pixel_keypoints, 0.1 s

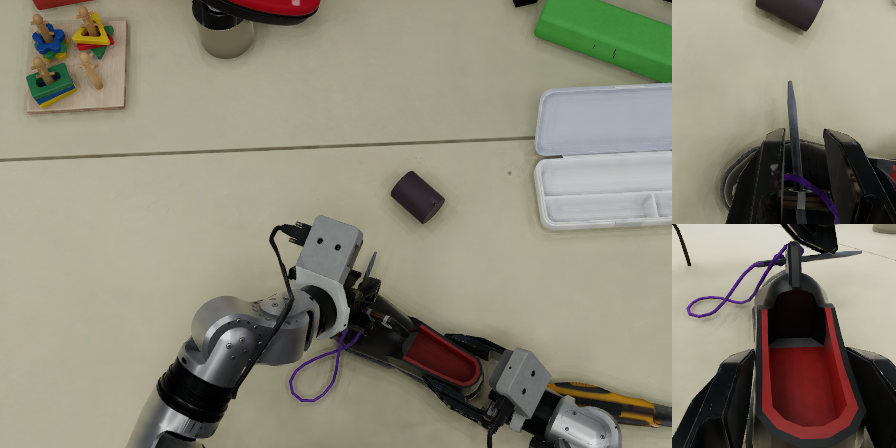R 116 148 902, -85 -40 35, 51 -80 32, 49. L 31 62 905, 50 -21 84, 85 30 -43, 22. Camera 930, 0 -36 -93

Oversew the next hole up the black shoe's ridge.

R709783500600719507612688493 L476629504545593509507578509
